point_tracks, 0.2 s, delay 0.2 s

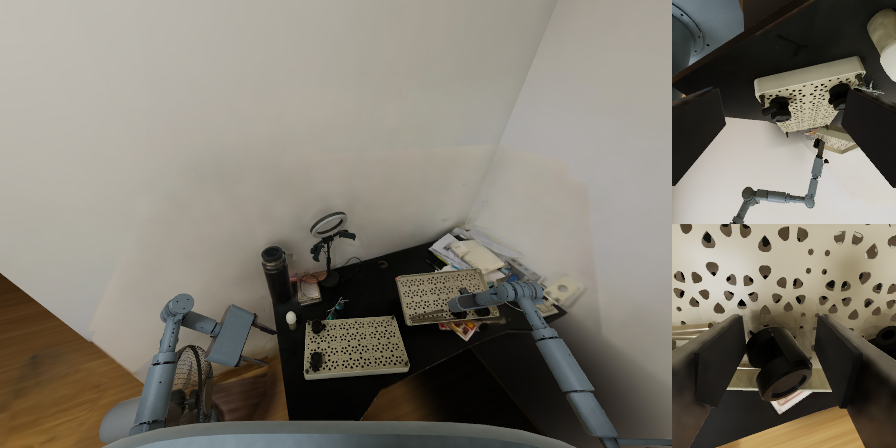R 496 336 884, 6 47 88, 99 -15 2, 53. L -226 410 726, 71 55 44, 9 -69 72, 87. Base. Camera 875, -1 -82 -57
0: (472.8, 302.2, 0.779)
1: (449.5, 308.3, 0.884)
2: (467.0, 305.4, 0.885)
10: (235.0, 335.5, 0.674)
11: (272.9, 330.4, 0.765)
12: (262.6, 365.9, 0.688)
base: (0.000, 0.000, 0.000)

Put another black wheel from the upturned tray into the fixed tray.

0: (472.6, 301.8, 0.775)
1: (449.3, 308.0, 0.880)
2: (466.7, 305.0, 0.882)
10: (235.0, 335.4, 0.674)
11: (272.9, 330.4, 0.765)
12: (262.6, 365.9, 0.688)
base: (0.000, 0.000, 0.001)
